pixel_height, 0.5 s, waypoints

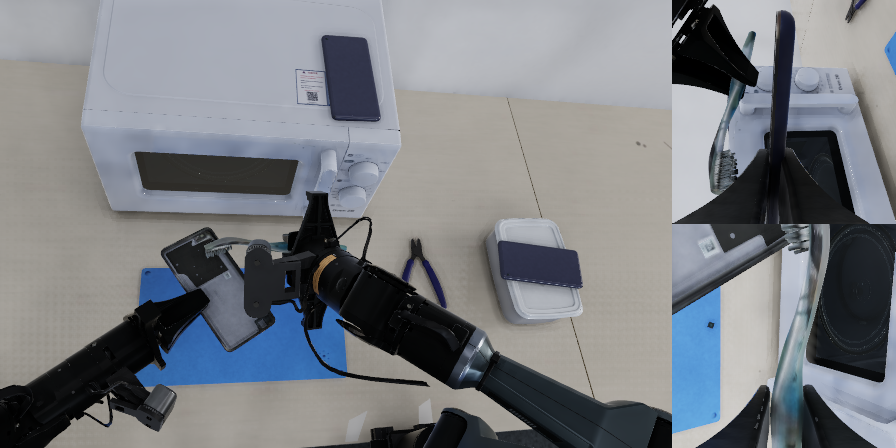R 75 631 269, -27 79 56, -7 -59 80, 16. L -37 652 194, 73 13 67, -11 99 -8, 6. Camera 867, 19 88 43, 98 -21 0

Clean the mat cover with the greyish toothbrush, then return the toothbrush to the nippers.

R278236204498505504484 L198303216500500500494
